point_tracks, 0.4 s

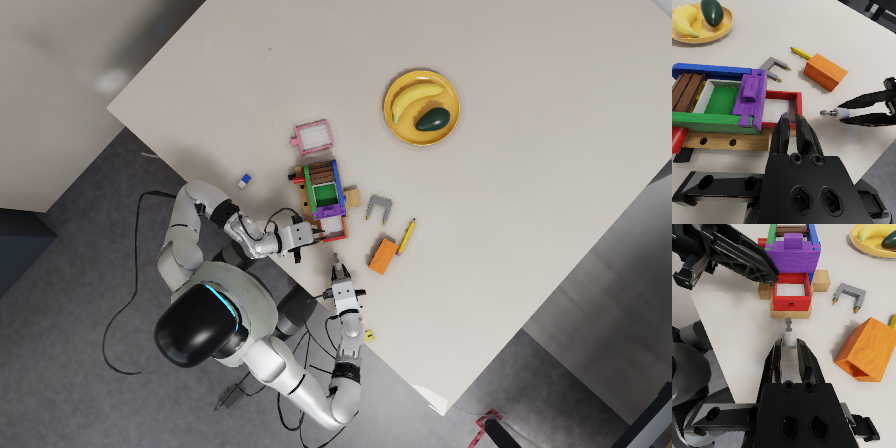R 7 114 1276, -19 -83 53, 98 -22 0, 18. L -36 27 1250, 83 -14 53, 19 98 -4, 9. Camera 1327, 0 -4 -100
0: (348.4, 312.3, 1.212)
1: (331.7, 270.4, 1.276)
2: (346.2, 267.1, 1.276)
10: (278.5, 242.3, 1.186)
11: (322.8, 240.4, 1.250)
12: (320.6, 228.9, 1.251)

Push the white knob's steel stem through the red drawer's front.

0: (346.5, 305.0, 1.218)
1: (334.5, 262.6, 1.282)
2: (342.2, 261.1, 1.282)
10: (279.6, 243.2, 1.194)
11: (323.7, 241.3, 1.257)
12: (321.7, 230.3, 1.257)
